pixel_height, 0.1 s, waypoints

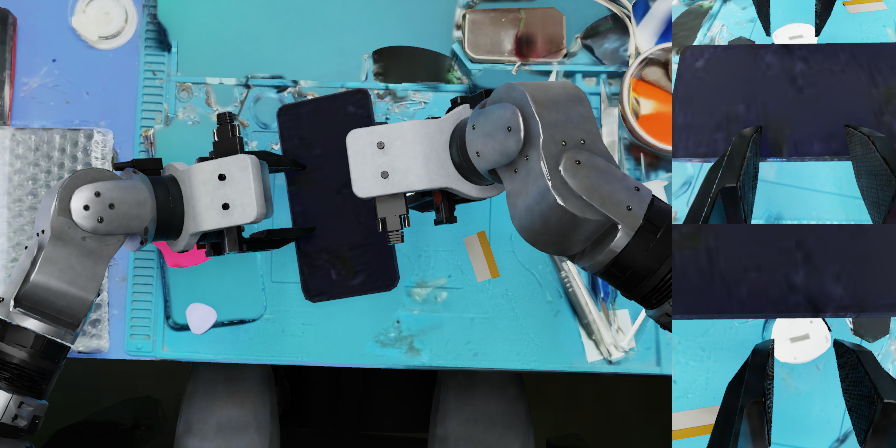R 45 691 86, -41 91 -5, -13 -1 99, 32. L -42 693 70, 83 55 11, 13 1 -99, 45. Camera 715, -2 100 7, 100 2 0

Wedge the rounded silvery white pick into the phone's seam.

R403182020497499508489 L301203020498500501499
